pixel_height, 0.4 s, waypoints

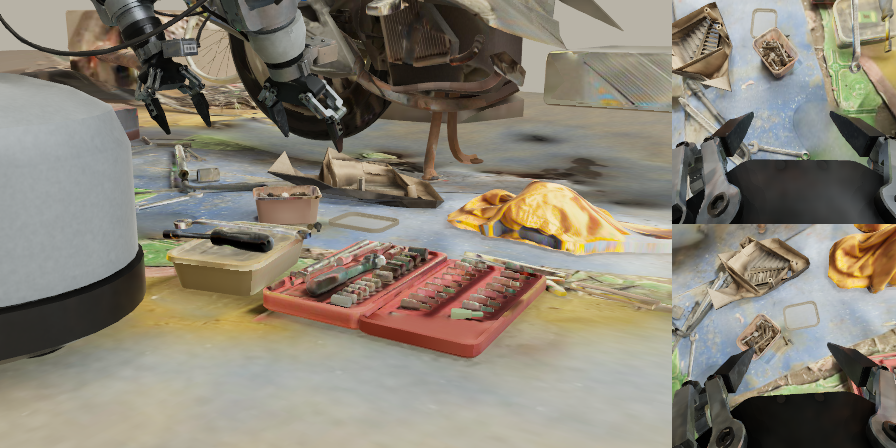R -33 174 1090, 23 86 46, 78 12 -62, 101. L -240 173 1227, 43 87 -25, -49 0 -87, 100. Camera 313, 0 26 97, 100 0 0

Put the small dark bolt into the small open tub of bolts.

R315143141500502500501 L190130141501500500501
